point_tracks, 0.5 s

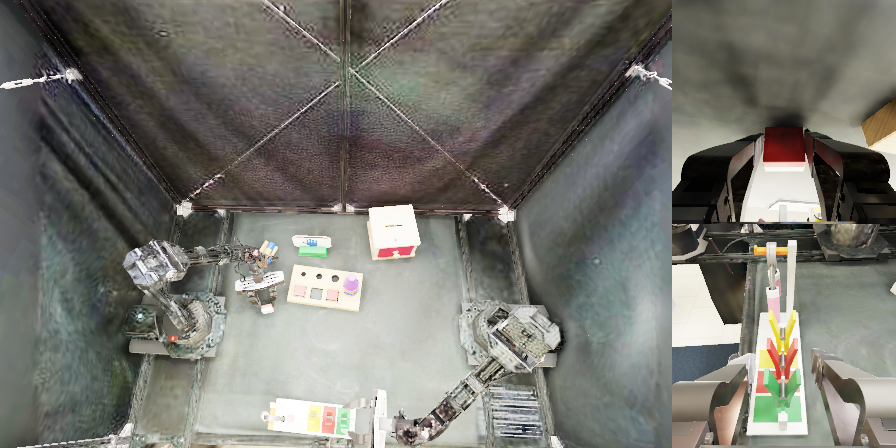R 26 498 966, -85 15 50, 10 -89 44, 46. L -226 264 1234, 12 81 57, 97 -20 9, 33. Camera 1239, -1 -44 -90
0: (389.4, 424.5, 0.906)
1: (344.8, 433.6, 0.952)
2: (347.2, 404.8, 0.981)
10: (258.1, 278.0, 1.166)
11: (274.9, 303.2, 1.236)
12: (258.7, 306.9, 1.231)

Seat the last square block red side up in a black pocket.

0: (389.4, 424.5, 0.906)
1: (344.8, 433.6, 0.952)
2: (347.3, 404.7, 0.981)
10: (256.6, 276.0, 1.143)
11: (268.6, 302.7, 1.212)
12: (262.4, 304.1, 1.211)
